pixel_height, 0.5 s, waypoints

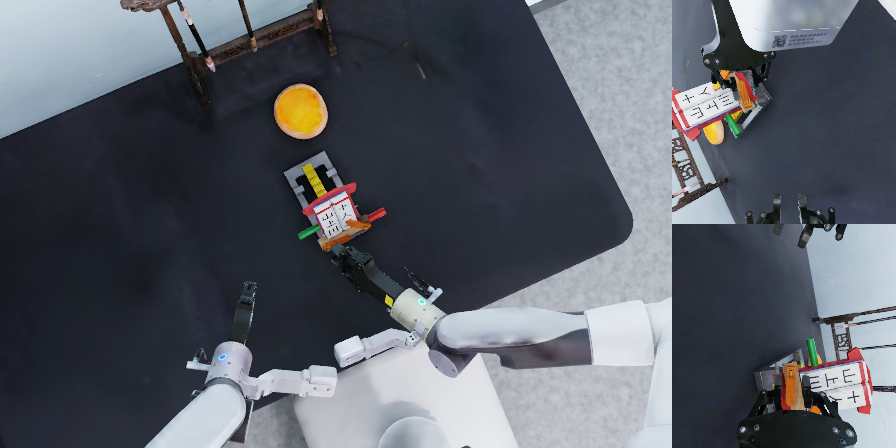R 9 1202 87, -73 36 58, -1 -86 51, 24. L -143 1164 13, 6 78 62, -18 62 -76, 21. Camera 1274, 0 99 12, 100 0 0

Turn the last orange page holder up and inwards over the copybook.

R332250064500500501499 L249300109500500500501
